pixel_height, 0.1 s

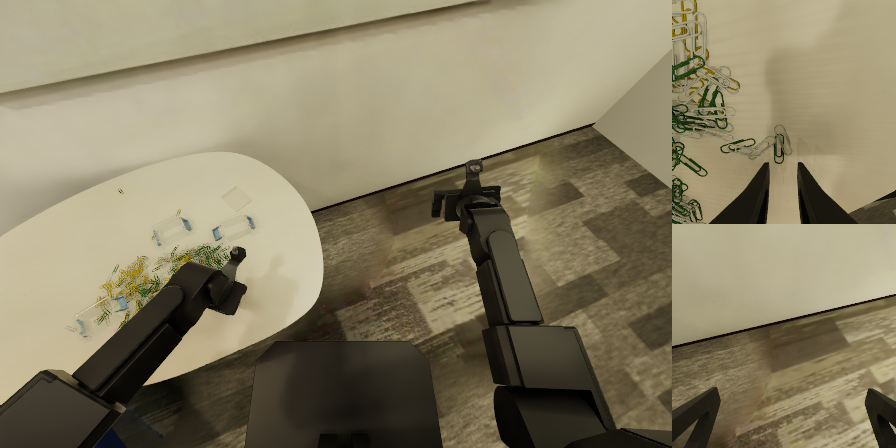R 306 522 382, 10 56 82, 99 -16 -1, 99. L -247 627 137, 0 100 0, 95 0 -30, 19. Base. Camera 659, 0 87 49, 100 0 0

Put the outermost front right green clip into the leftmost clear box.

L232302032500500500502 B500500500
